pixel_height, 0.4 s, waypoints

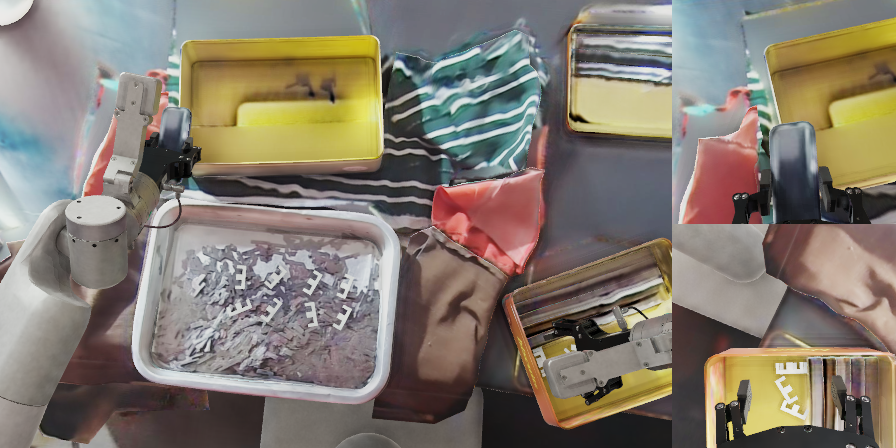R 303 898 4, -38 91 -14, -34 0 94, 69. L -228 881 296, 8 73 67, 99 3 -15, 40. Camera 1000, 0 98 21, 100 0 0

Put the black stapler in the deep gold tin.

R568363101500500500501 L205108115489517503489
